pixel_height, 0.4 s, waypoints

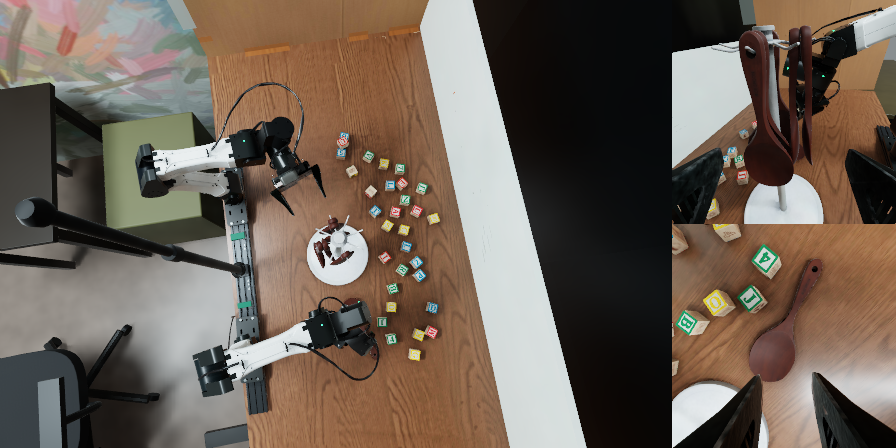R 45 1102 -99, 35 93 -13, -58 10 -81, 35. L -74 914 226, 49 9 -87, -87 7 -48, 91. Camera 1261, 0 98 18, 100 0 0

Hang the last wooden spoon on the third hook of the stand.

R368337080520557535501 L307202347500500500501
